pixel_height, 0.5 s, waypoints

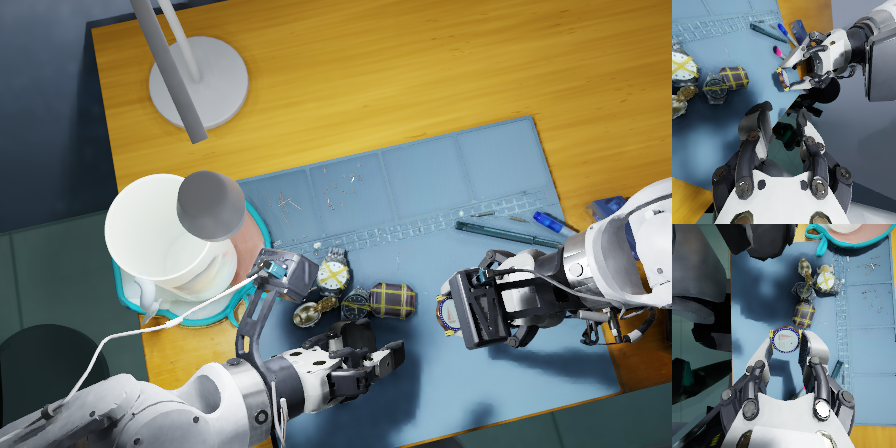R 133 737 80, -68 71 -17, -21 3 98, 37. L 46 690 38, 80 51 32, 59 -77 -23, 31. Camera 826, 0 97 24, 100 0 0

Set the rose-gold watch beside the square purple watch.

R462306094502489508485 L420332115475468479499
